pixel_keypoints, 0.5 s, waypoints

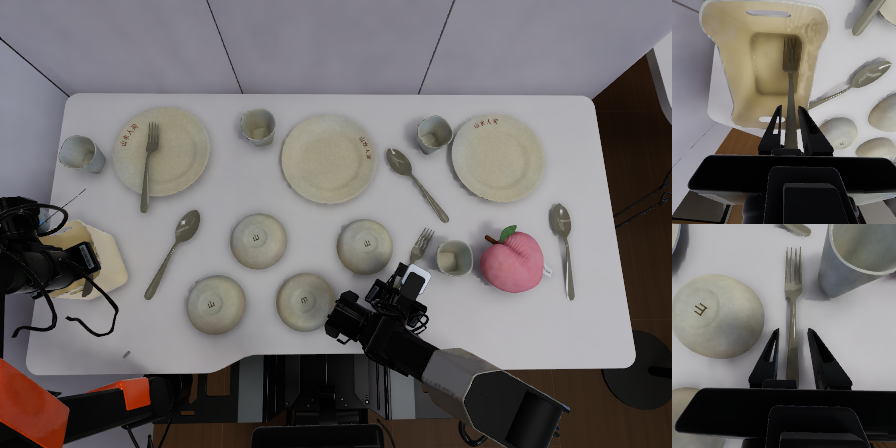R 134 114 824, 33 -43 84, 87 49 -8, 34. L -440 80 726, -9 11 99, 89 -44 12, 24. Camera 850, 2 -23 -97

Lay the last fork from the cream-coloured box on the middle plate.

R554637516563579513571586516 L215570521262565515251572520
